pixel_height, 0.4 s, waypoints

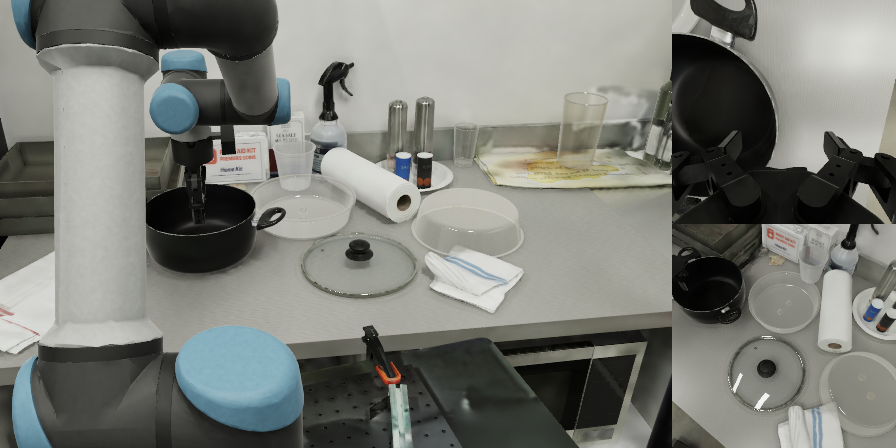R -263 572 1111, 0 100 0, 17 0 -98, 85. Camera 734, 0 47 88, 100 0 0

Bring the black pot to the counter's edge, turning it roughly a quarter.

R193220137500505500500
